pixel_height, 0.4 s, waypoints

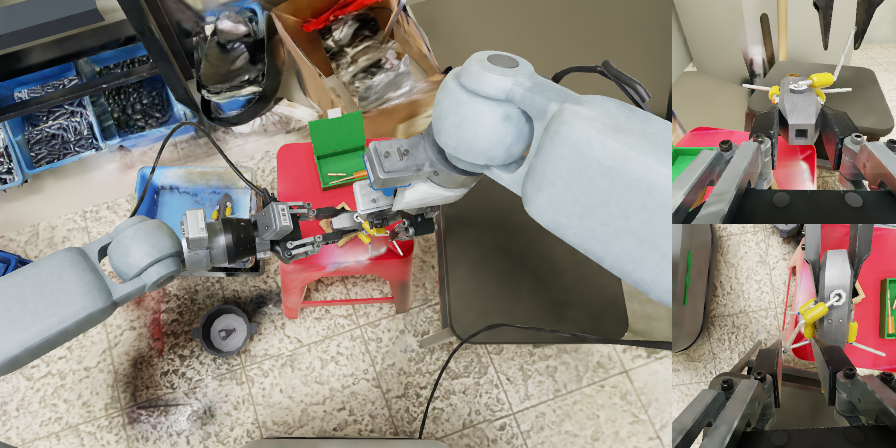R 67 678 212, -21 98 -6, -23 1 97, 25. L 10 719 237, 95 21 22, 23 -1 -97, 29. Camera 1285, -1 95 31, 100 1 0

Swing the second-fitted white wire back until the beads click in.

R394206605500500500501 L349222566500500500471
